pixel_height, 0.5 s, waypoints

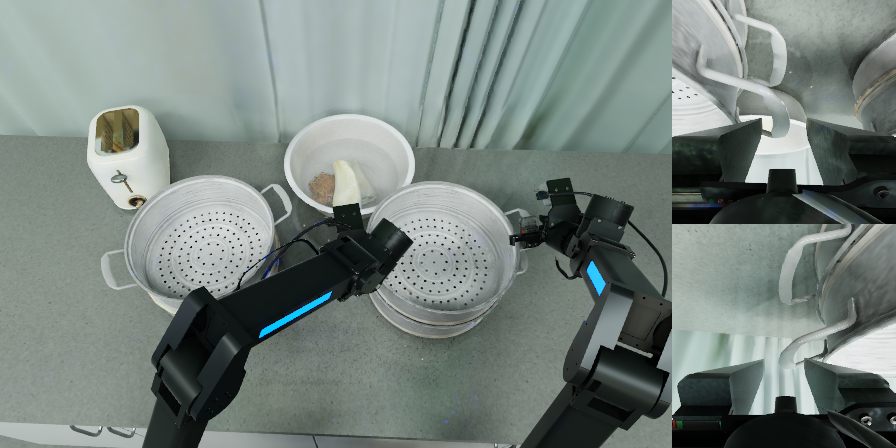R 388 772 494, -14 65 74, -98 -1 -18, 41. L 15 775 423, -13 77 62, -98 -2 -18, 40. Camera 949, -1 84 54, 100 1 0

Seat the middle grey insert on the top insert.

R531224164500500500459 L346256162500500500460
